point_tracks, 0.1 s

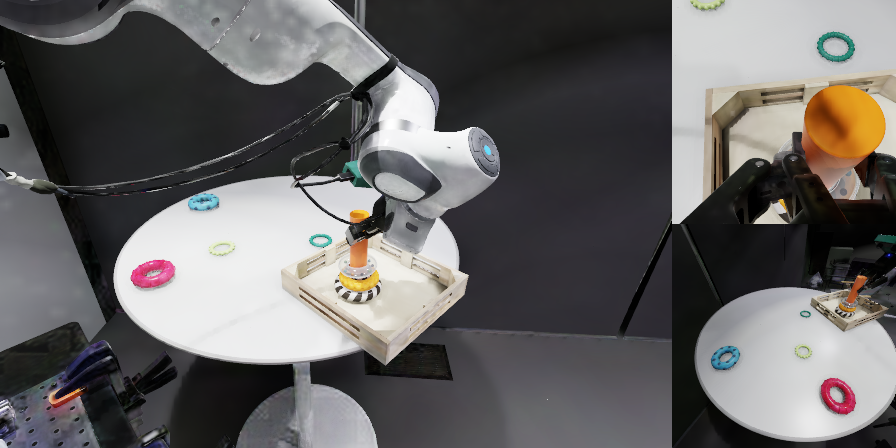R 47 26 756, -42 34 84, 81 -28 52, 39. Camera 529, 1 -88 -48
0: (391.0, 215.6, 0.655)
1: (347.6, 241.0, 0.741)
2: (369.9, 232.6, 0.771)

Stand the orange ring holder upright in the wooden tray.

0: (390.8, 215.5, 0.656)
1: (353.6, 238.6, 0.749)
2: (364.2, 234.6, 0.764)
